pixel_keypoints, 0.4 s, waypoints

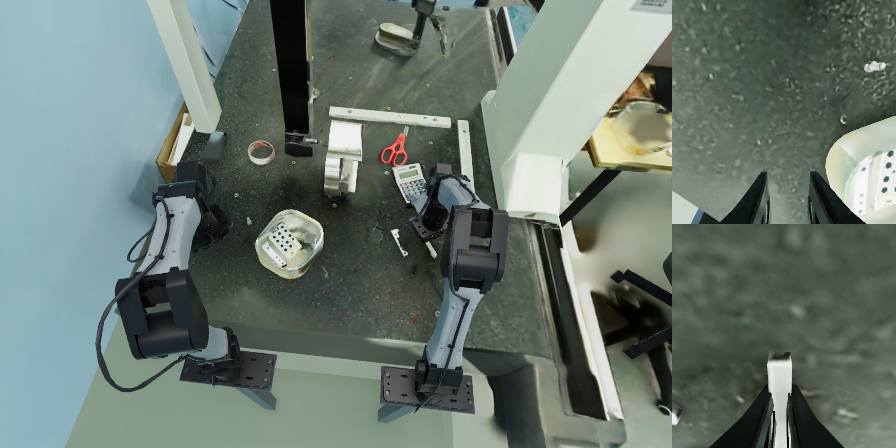R 251 40 1057, -2 52 86, 91 -34 23, 11. L -294 37 910, -5 35 94, 75 -60 27, 25. Camera 932, 2 -52 -85

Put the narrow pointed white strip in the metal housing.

R599478458585514466592510463 L366497500387515499373530501
